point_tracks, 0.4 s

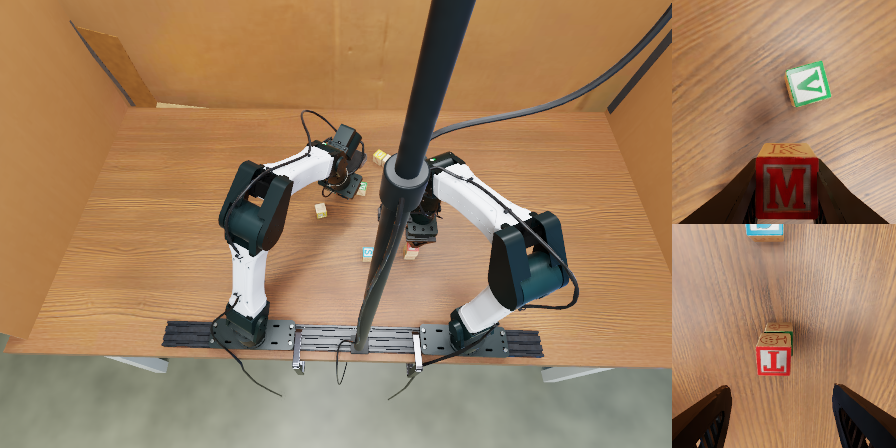R 193 21 916, 0 50 87, 3 -86 50, 60. L 30 -95 1038, 22 19 96, 86 42 -28, 29. Camera 930, -1 -49 -87
0: (424.6, 206.3, 0.812)
1: (415.6, 247.2, 0.896)
2: (413.1, 218.8, 0.936)
10: (337.5, 176.3, 0.923)
11: (354.4, 193.3, 1.031)
12: (339.2, 186.5, 1.045)

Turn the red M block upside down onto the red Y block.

0: (430.4, 193.6, 0.819)
1: (393.5, 223.4, 0.903)
2: (399.3, 195.4, 0.936)
10: (325.5, 166.0, 0.892)
11: (357.3, 174.8, 0.981)
12: (351.1, 175.1, 0.993)
